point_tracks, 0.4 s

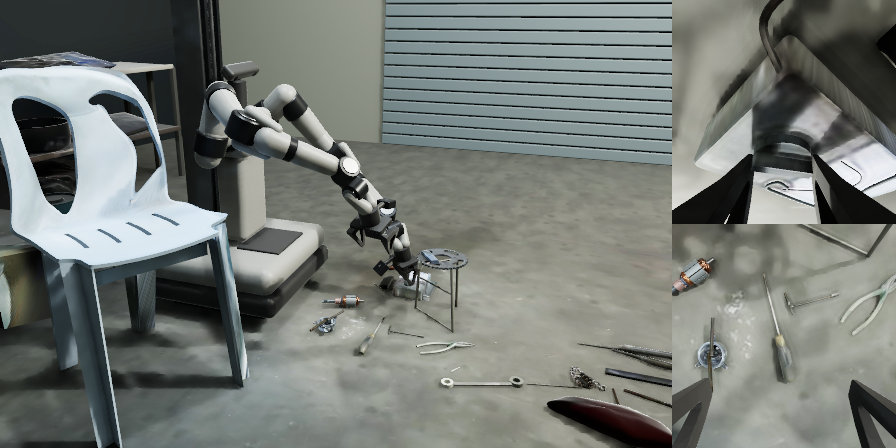R 113 64 1682, 20 79 58, 81 19 -55, 89. L 251 192 2039, 25 86 45, -37 -34 87, 36. Camera 937, 0 -94 -34
0: (368.7, 212.6, 1.613)
1: (359.9, 242.5, 1.712)
2: (392.5, 250.7, 1.652)
10: (402.0, 250.5, 1.986)
11: (405.3, 276.3, 2.064)
12: (412.9, 283.2, 2.015)

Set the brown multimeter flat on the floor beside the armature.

0: (368.7, 212.6, 1.613)
1: (359.7, 242.5, 1.712)
2: (392.7, 250.8, 1.652)
10: (398.1, 236.9, 1.983)
11: (400.1, 263.7, 2.057)
12: (405.7, 268.9, 2.024)
